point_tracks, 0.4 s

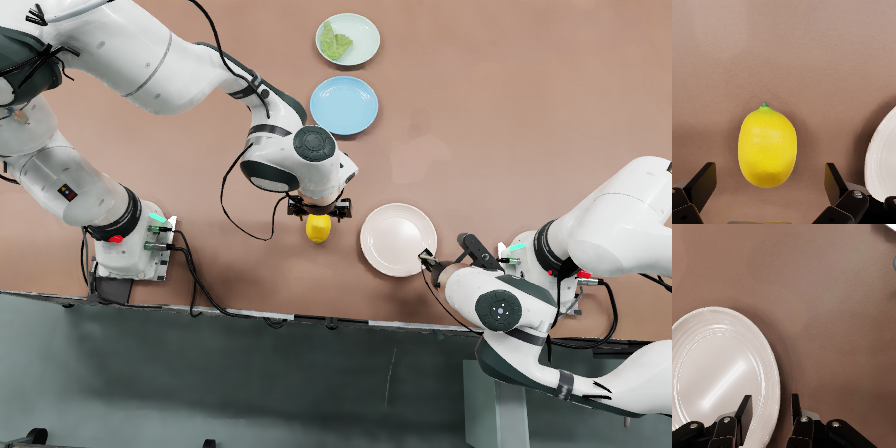R 233 104 984, -7 -10 99, 67 73 12, 37. L -38 -14 992, 0 33 94, 100 5 -1, 88. Camera 1026, 1 -31 -95
0: (447.5, 277.4, 0.865)
1: (423.0, 258.0, 0.980)
2: (437.9, 274.5, 0.987)
10: (318.9, 199.7, 0.879)
11: (342.4, 219.7, 0.992)
12: (298.9, 217.3, 0.993)

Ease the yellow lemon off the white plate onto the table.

0: (462.6, 281.1, 0.800)
1: (433.4, 260.3, 0.916)
2: (448.9, 278.0, 0.923)
10: (315.4, 187.3, 0.819)
11: (340.3, 209.7, 0.932)
12: (294.2, 206.3, 0.934)
